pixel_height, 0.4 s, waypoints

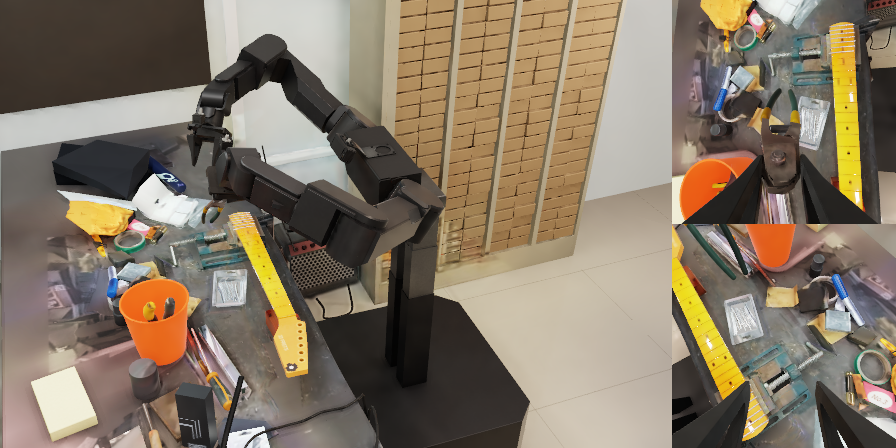R -337 1005 1746, -16 73 -66, -97 0 23, 49. L -258 952 1494, -36 82 45, 91 21 35, 28. Base. Camera 1267, 0 56 83, 100 0 0

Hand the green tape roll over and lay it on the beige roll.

R188166246500522499496 L207210319482495501472 B500500500
